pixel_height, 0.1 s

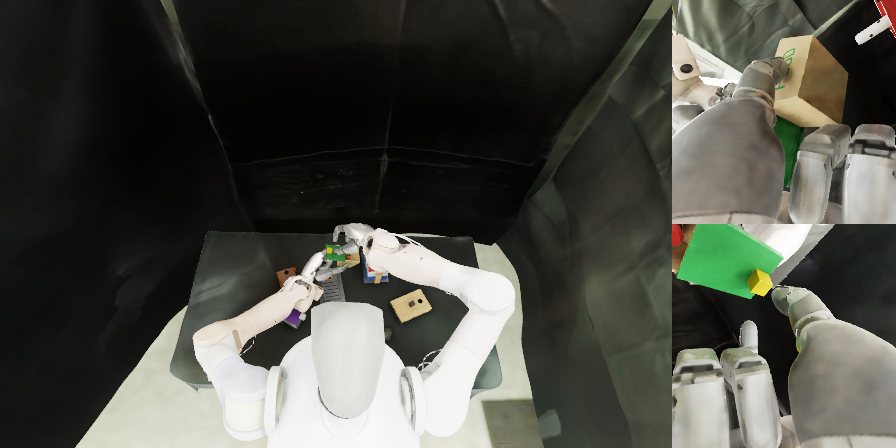R -7 1060 619, -57 82 1, -1 1 -100, 30, tips -46 -77 199, -43 -114 198, -22 -78 97, -3 -80 91, 16 -85 80. L 19 1158 615, 98 8 20, -20 0 98, 52, tips -50 67 198, -49 132 199, -25 78 97, -3 80 93, 15 86 83. Camera 1352, -1 83 56, 100 1 0

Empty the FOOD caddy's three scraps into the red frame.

R336242310499500500502t500500500i500500500 L343259194500500500455i500500500r500500500
